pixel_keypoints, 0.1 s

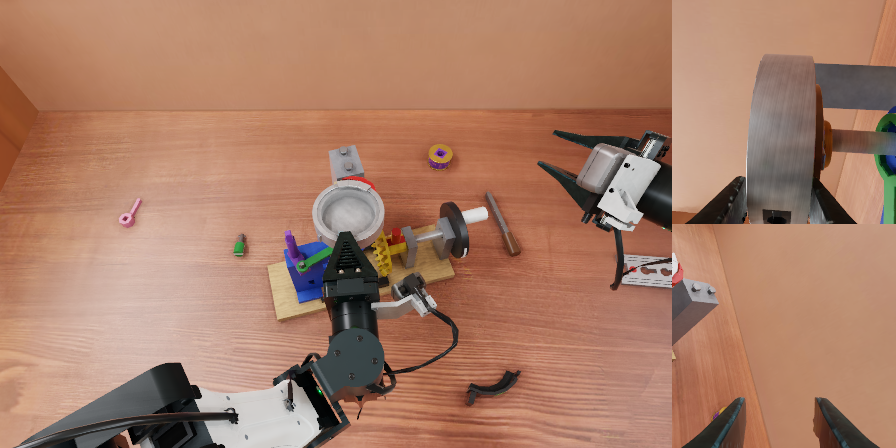R 248 -80 506, -69 -48 54, 30 -87 -39, 33. L 16 30 611, -6 -87 48, 7 48 87, 29. Camera 754, -6 -49 -87

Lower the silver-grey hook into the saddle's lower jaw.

R837465500710422499731362502 L520669502513548500512526506
